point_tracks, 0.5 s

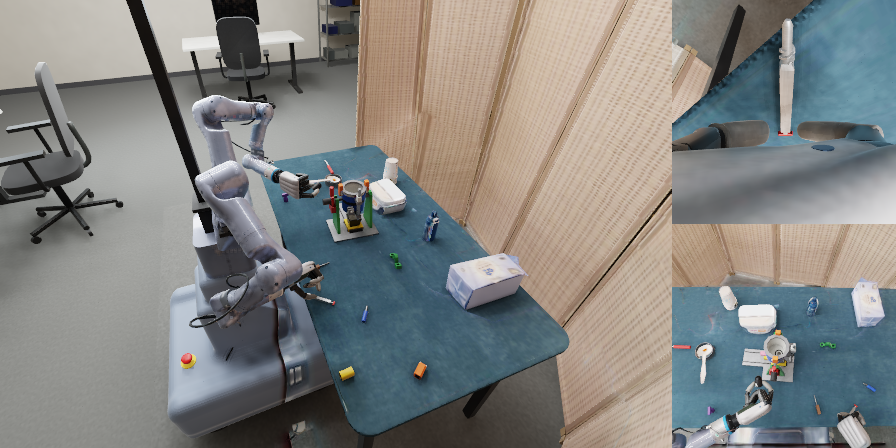R -62 225 1032, 46 78 42, 36 -60 71, 22, tips -7 109 108, -24 131 133, -28 82 82, -48 88 81, -64 89 70. L -79 -139 1227, 89 -7 46, 41 59 -69, 23, tips -17 108 105, -2 129 134, 8 89 66, 27 85 67, 45 85 61. Camera 873, -1 -76 -65
0: (298.1, 266.5, 0.981)
1: (314.4, 298.0, 1.017)
2: (319.6, 288.3, 1.047)
3: (-0.007, 0.109, 0.108)
4: (-0.024, 0.131, 0.133)
5: (-0.028, 0.082, 0.082)
6: (-0.048, 0.088, 0.081)
7: (-0.064, 0.089, 0.070)
10: (286.0, 188.8, 1.172)
11: (317.7, 191.0, 1.212)
12: (313.7, 185.2, 1.242)
13: (-0.017, 0.108, 0.105)
14: (-0.002, 0.129, 0.134)
15: (0.008, 0.089, 0.066)
16: (0.027, 0.085, 0.067)
17: (0.045, 0.085, 0.061)

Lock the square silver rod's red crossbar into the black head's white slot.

0: (298.1, 266.5, 0.981)
1: (314.0, 298.8, 1.015)
2: (320.1, 287.5, 1.049)
4: (-0.024, 0.130, 0.133)
10: (281.6, 197.0, 1.210)
11: (309.2, 202.7, 1.274)
12: (307.3, 200.1, 1.288)
